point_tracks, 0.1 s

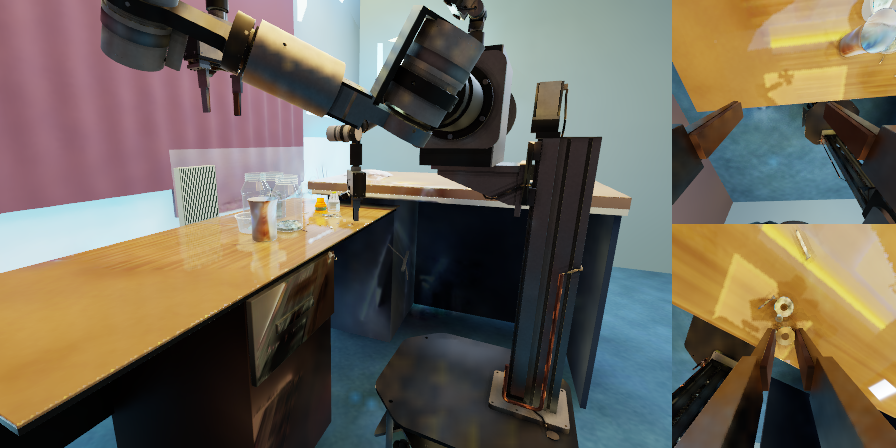R 71 -28 1259, 1 97 23, -11 -23 97, 17. L -239 -245 736, -2 97 22, 53 -18 83, 74. Camera 290, 0 -97 -23
0: (355.9, 182.9, 1.231)
1: (356.7, 217.4, 1.241)
2: (355.0, 215.3, 1.276)
10: (219.4, 45.8, 0.710)
11: (239.5, 109.8, 0.775)
12: (203.9, 105.5, 0.697)

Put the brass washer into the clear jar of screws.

0: (352.9, 180.4, 1.226)
1: (352.4, 214.5, 1.243)
2: (351.5, 213.4, 1.263)
